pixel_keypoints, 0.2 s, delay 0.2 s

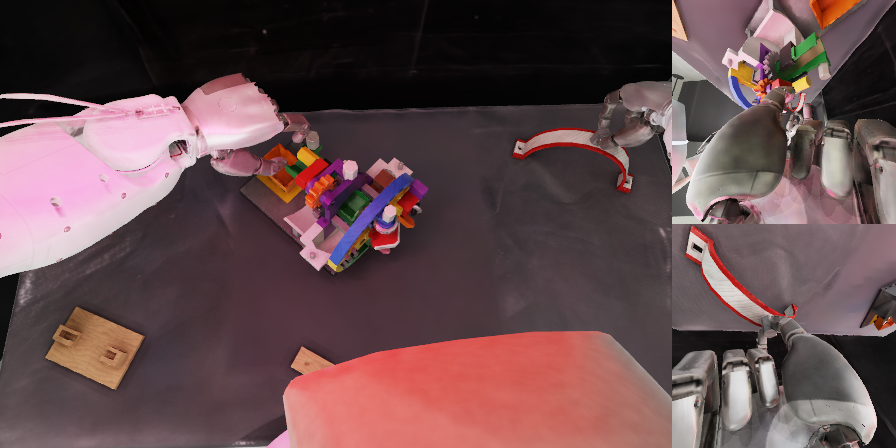R 450 -151 801, -10 33 94, -37 87 -34, 18, tips -44 -81 196, -43 -106 196, -25 -78 97, -5 -81 91, 14 -87 81. L -67 -104 658, 36 14 92, 55 -83 -9, 27, tips -46 76 196, -45 111 195, -27 76 99, -5 79 94, 13 84 84. Camera 803, 0 -37 -93

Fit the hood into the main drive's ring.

R816305500765358498763377502t500500500i500500500m500500500 L416347546470367536450410537t500500500i500500500m500500500
